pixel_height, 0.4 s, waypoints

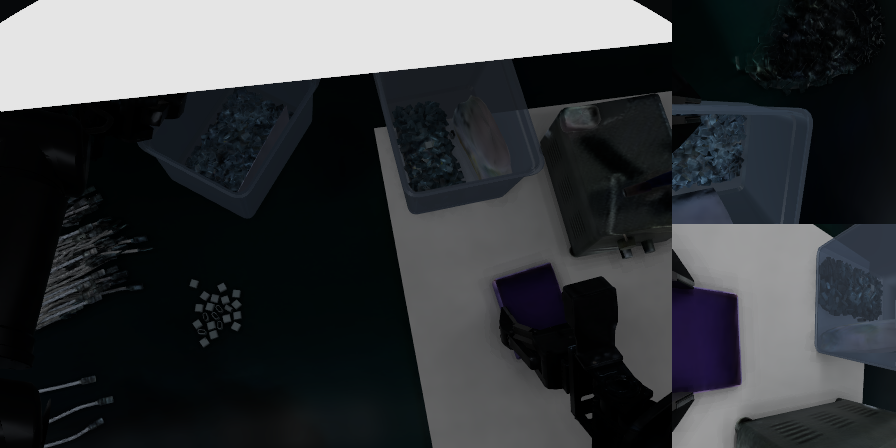R 259 906 175, -17 71 69, 97 0 24, 76. L -209 811 427, 43 76 49, 86 -19 -47, 8. Camera 920, 0 95 31, 100 0 0

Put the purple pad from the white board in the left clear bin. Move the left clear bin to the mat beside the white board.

R540306044497495497488 L175103128500500500492
